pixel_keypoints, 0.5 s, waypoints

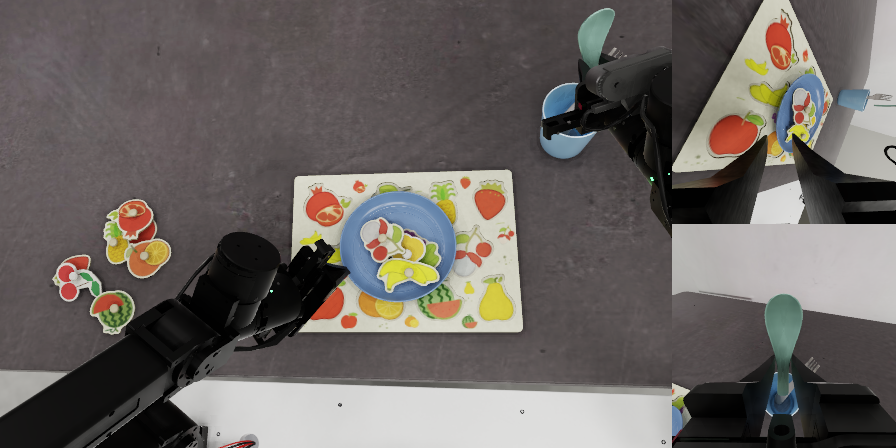R 283 -174 737, -18 -70 70, 96 -28 -3, 19. L -3 71 820, 65 -15 74, 50 -65 -57, 30. Camera 842, -13 -33 -93

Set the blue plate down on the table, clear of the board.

R800377535742285530758278531 L436619516513570518497599511
